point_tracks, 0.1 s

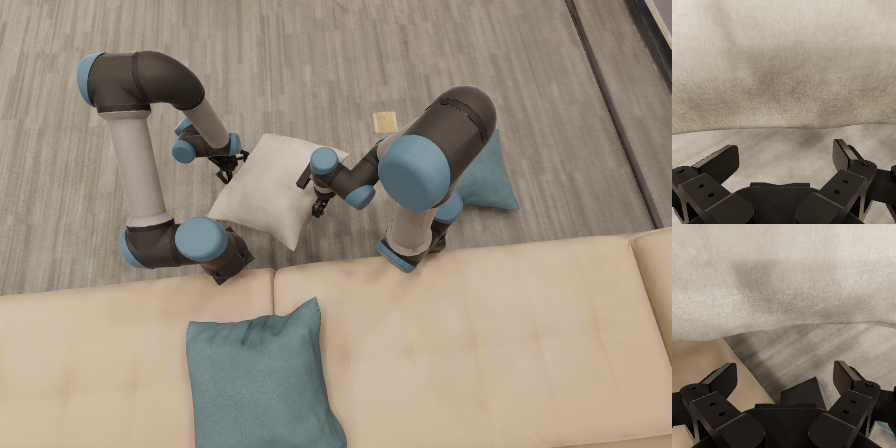R -29 -73 1209, 1 34 94, 49 -82 29, 85. L -367 -194 1432, 65 55 52, -48 83 -29, 85. Camera 1534, 0 -30 -95
0: (326.2, 187.4, 1.096)
1: (319.8, 215.1, 1.194)
2: (334.9, 190.4, 1.224)
10: (221.3, 156.9, 1.369)
11: (238.3, 186.5, 1.417)
12: (252.5, 166.1, 1.447)

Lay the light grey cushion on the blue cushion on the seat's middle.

0: (326.2, 188.9, 1.076)
1: (319.7, 216.0, 1.176)
2: (335.9, 191.0, 1.203)
10: (225.3, 154.2, 1.359)
11: (241.7, 184.4, 1.406)
12: (256.8, 164.1, 1.433)
